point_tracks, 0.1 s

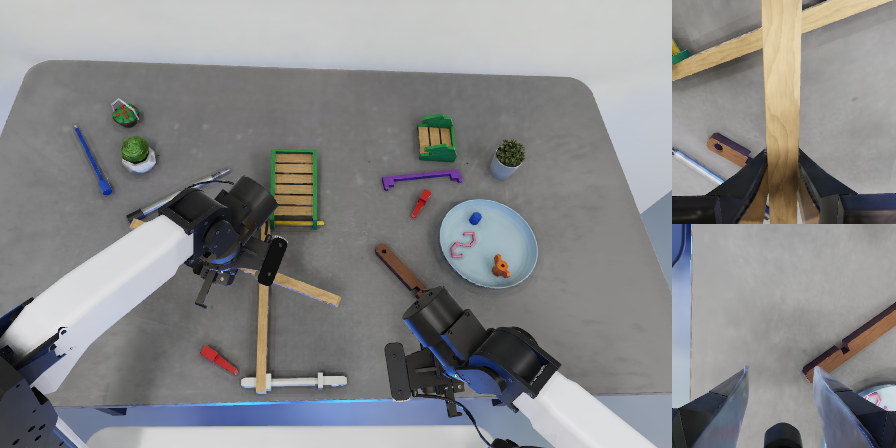R 134 185 716, -12 17 98, -14 -98 15, 38. L -182 55 765, -18 20 96, -33 91 -25, 16. Camera 842, 8 -48 -88
0: (453.9, 354.3, 0.599)
1: (428.2, 366.2, 0.712)
2: (421.7, 327.3, 0.721)
10: (219.1, 246.0, 0.650)
11: (219.2, 268.2, 0.761)
12: (227.8, 247.6, 0.770)

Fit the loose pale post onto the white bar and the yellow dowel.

0: (445.2, 371.9, 0.589)
1: (426.7, 376.6, 0.705)
2: (414.1, 338.9, 0.711)
10: (230.5, 244.6, 0.647)
11: (229.9, 260.4, 0.761)
12: (236.9, 250.0, 0.766)
